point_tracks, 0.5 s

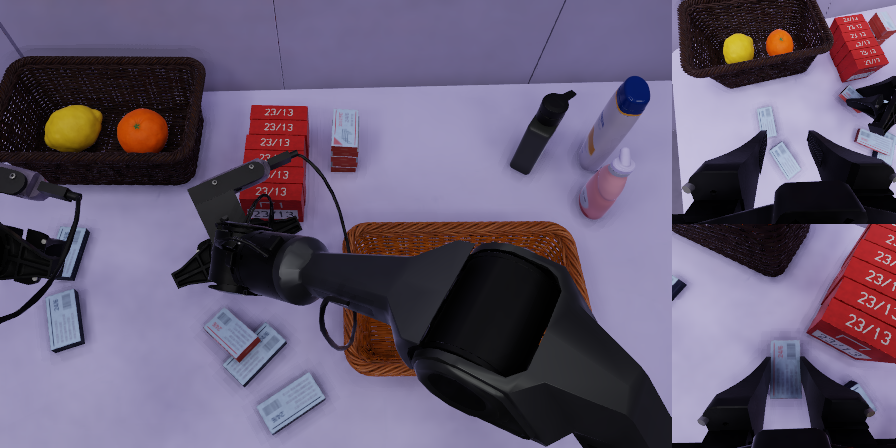R -137 32 724, -25 1 97, 88 -42 23, 35. L -343 22 612, 15 -2 99, 96 24 -14, 54. Camera 685, 0 -47 -88
0: (240.9, 251.5, 0.607)
1: (215.0, 256.7, 0.717)
2: (252.9, 239.1, 0.730)
10: (-57.0, 250.9, 0.493)
11: (63.5, 251.4, 0.607)
12: (6.5, 235.5, 0.617)

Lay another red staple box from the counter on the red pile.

0: (239.3, 248.4, 0.602)
1: (212.9, 252.8, 0.711)
2: (249.7, 235.9, 0.724)
10: (-56.5, 250.8, 0.494)
11: (63.9, 251.4, 0.607)
12: (6.6, 235.5, 0.617)
